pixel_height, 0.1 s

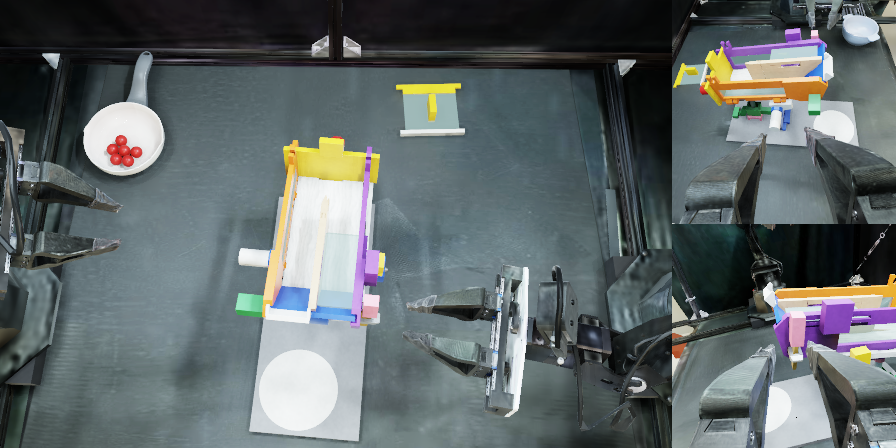R 75 658 132, -98 -2 20, 20 14 97, 24. L -223 564 208, 87 49 5, 6 0 -100, 29. Camera 868, -1 94 35, 100 1 0

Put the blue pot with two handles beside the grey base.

R417344220498510498501 L109225304500500500499
